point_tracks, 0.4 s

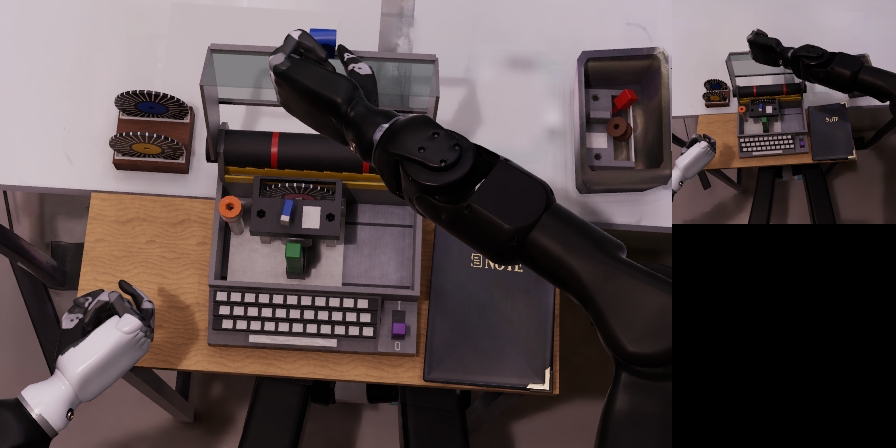R -18 -177 1079, 3 -55 84, -100 -4 0, 43, tips -29 87 162, -32 149 176, -34 100 113, -51 109 108, -69 116 101. L -243 72 1135, -27 -75 60, 96 -28 8, 18, tips -11 113 151, -9 161 146, 8 124 97, 22 122 94, 44 125 93. Camera 1267, 0 -28 -96
0: (313.6, 103.9, 0.979)
1: (349.7, 52.0, 1.079)
2: (287.5, 49.3, 1.079)
3: (-0.029, 0.087, 0.162)
4: (-0.032, 0.149, 0.176)
5: (-0.034, 0.100, 0.113)
6: (-0.051, 0.109, 0.108)
7: (-0.069, 0.116, 0.101)
10: (127.2, 385.8, 1.064)
11: (127.2, 286.3, 1.137)
12: (92.5, 296.5, 1.134)
13: (-0.011, 0.113, 0.151)
14: (-0.009, 0.161, 0.146)
15: (0.008, 0.124, 0.097)
16: (0.022, 0.122, 0.094)
17: (0.044, 0.125, 0.093)

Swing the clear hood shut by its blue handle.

0: (316.2, 103.1, 0.982)
1: (356.4, 51.9, 1.082)
2: (288.1, 48.3, 1.083)
3: (-0.029, 0.088, 0.162)
10: (127.2, 385.9, 1.064)
11: (129.7, 285.7, 1.137)
12: (90.0, 297.3, 1.134)
14: (-0.009, 0.160, 0.146)
